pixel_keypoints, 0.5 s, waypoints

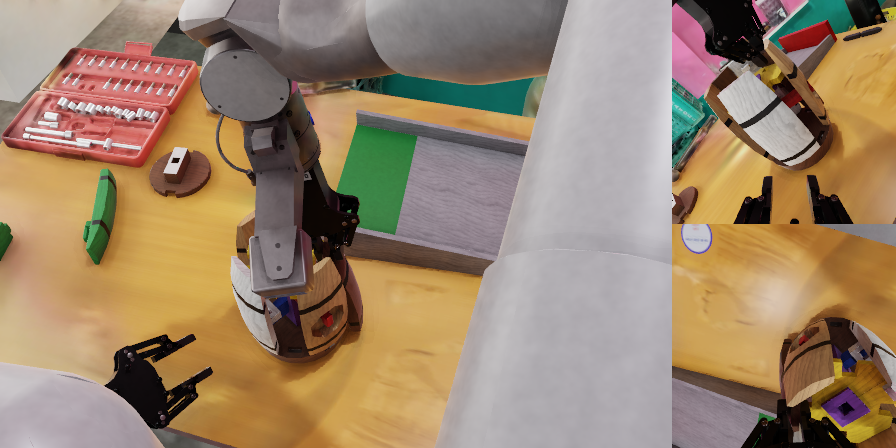R -7 28 711, 24 61 76, -97 11 22, 11. L -154 144 718, 75 -39 54, 48 88 -3, 32. Camera 725, -8 -62 -78

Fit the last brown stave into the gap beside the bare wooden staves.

R459415488501529491482531488 L250793500369737500344667500
